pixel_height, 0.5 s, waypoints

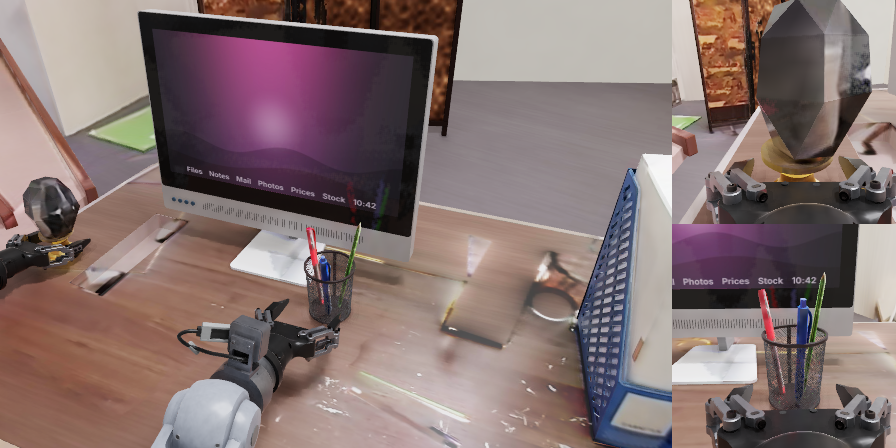R -36 577 626, 36 25 90, 93 0 -37, 89. L -537 613 878, 33 24 91, 94 0 -34, 89. Camera 637, 0 55 83, 100 0 0

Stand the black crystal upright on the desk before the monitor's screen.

R311304081501500500501 L071237022499500500501
